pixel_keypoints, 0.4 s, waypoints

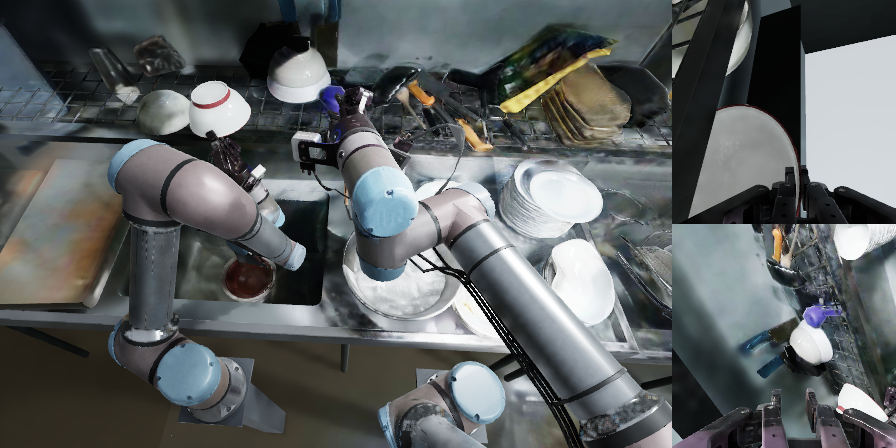R 3 -217 660, -20 -65 74, -45 73 51, 27. L -324 -235 932, -42 -74 -53, -9 62 -78, 8. Camera 1002, -1 -55 -83

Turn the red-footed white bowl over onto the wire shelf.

R516372501507312502497341498 L404428519381375520384370513
